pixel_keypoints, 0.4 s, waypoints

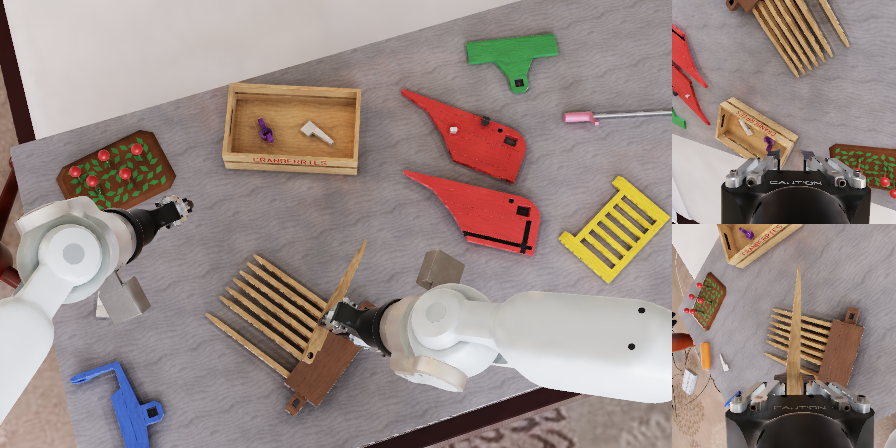R -12 133 1192, -47 7 88, 79 48 38, 17. L -210 -22 1230, 27 -20 94, -87 38 33, 23. Camera 1458, 0 -33 -95

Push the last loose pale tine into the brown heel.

R501672473440667468453671466 L283584450334552450360541440
